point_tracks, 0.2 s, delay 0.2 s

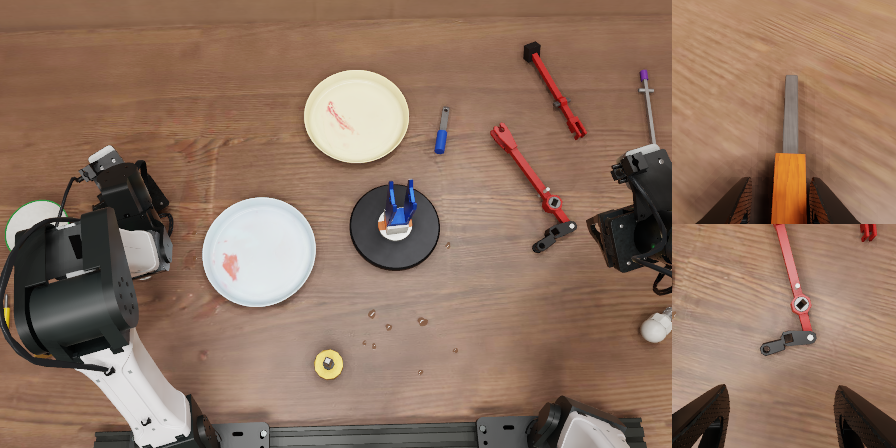R 357 -4 742, -10 -16 98, 96 -29 5, 52. L -365 -66 984, -48 -44 76, 81 -56 19, 29. Camera 917, -1 -32 -95
0: (676.0, 238.0, 0.624)
1: (586.7, 228.7, 0.740)
2: (638.5, 212.5, 0.744)
10: (137.4, 215.0, 0.892)
11: (135.0, 177.6, 0.988)
12: (109.9, 193.1, 0.979)

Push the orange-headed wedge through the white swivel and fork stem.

0: (676.2, 238.2, 0.624)
1: (586.9, 228.7, 0.740)
2: (638.6, 212.4, 0.743)
10: (135.6, 211.0, 0.892)
11: (134.4, 173.1, 0.988)
12: (109.3, 187.8, 0.979)
